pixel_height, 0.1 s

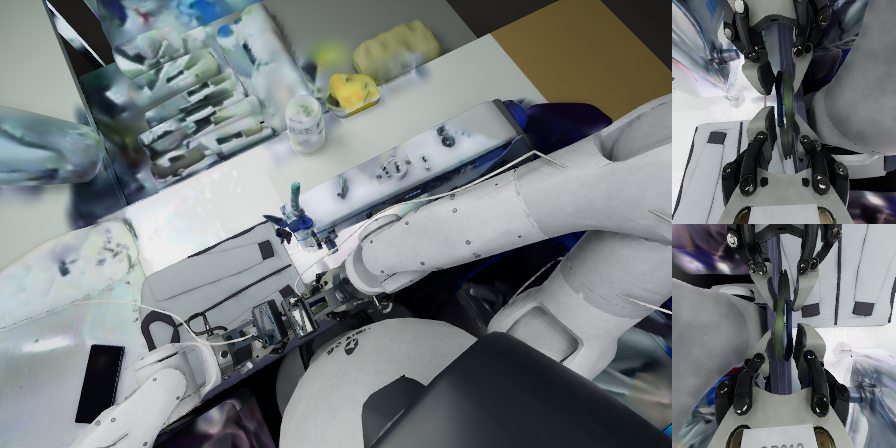R -41 673 18, -53 80 -30, -46 3 89, 26. L -79 682 -2, 77 49 40, 44 6 -90, 21. Camera 816, 0 96 27, 100 0 0

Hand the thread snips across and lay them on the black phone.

R316307143500500500518 L297317133500500500482
